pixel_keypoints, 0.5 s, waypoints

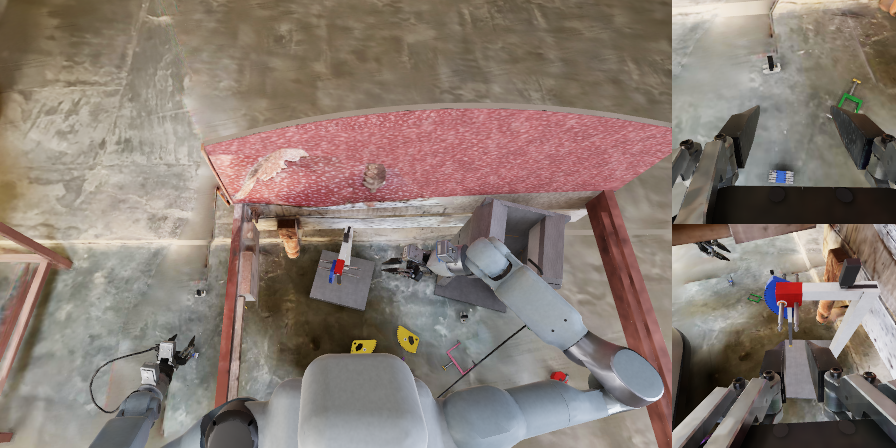R 140 123 1130, -75 15 64, 17 -90 40, 18. L -513 383 1336, 6 -41 91, 100 7 -3, 61. Camera 1549, 0 -40 -91

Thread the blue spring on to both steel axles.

R585559500548575499549553502 L335747562363713558338708560
